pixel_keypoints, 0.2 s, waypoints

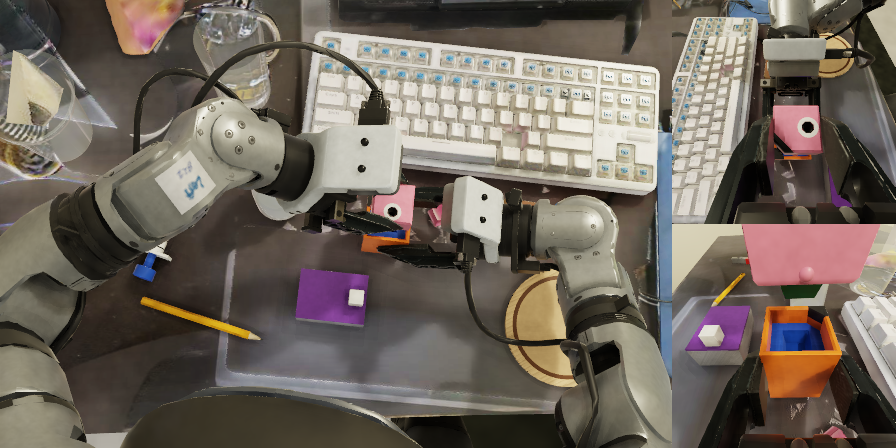R 54 1 709, -95 -4 32, 12 -97 23, 42. L 49 -18 624, 78 22 59, -11 97 -23, 35. Camera 729, 0 -23 -97

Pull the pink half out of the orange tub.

R682510500554517507557487493 L441409499556483504558449491
